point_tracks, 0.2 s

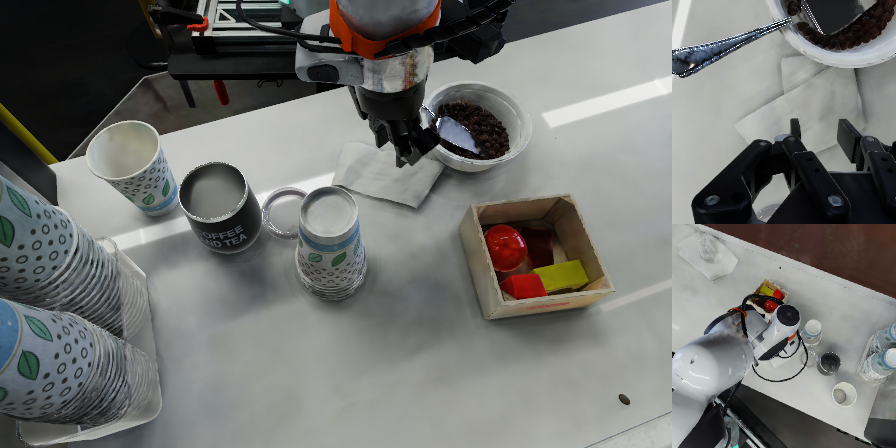R 76 -100 570, 15 35 92, 61 70 -37, 35. Camera 532, -2 -46 -89
0: (390.6, 90.3, 0.459)
1: (380.1, 135.2, 0.580)
2: (407.3, 161.6, 0.560)

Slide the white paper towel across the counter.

0: (389.0, 99.2, 0.465)
1: (379.7, 142.5, 0.586)
2: (406.1, 169.1, 0.565)
